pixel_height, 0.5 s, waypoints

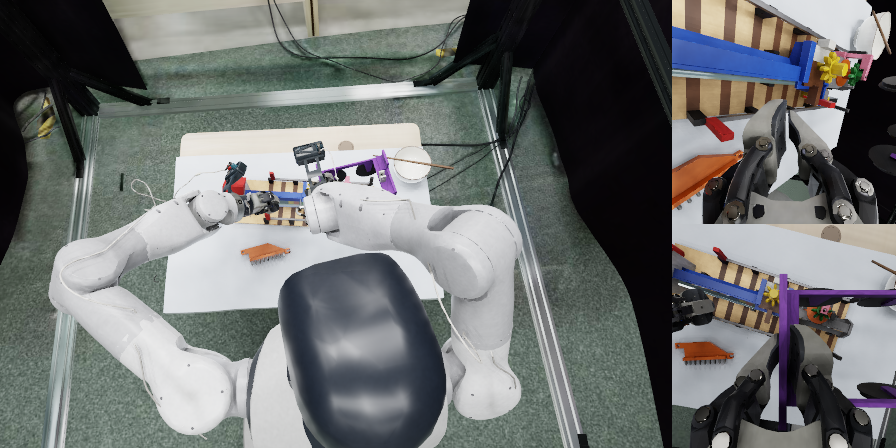R -33 982 454, -11 79 60, 97 -5 24, 6. L -162 1117 469, 61 67 42, 68 -72 16, 0. Camera 1235, 0 94 34, 100 0 0

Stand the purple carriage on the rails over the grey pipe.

R303171244510524506494 L277200118
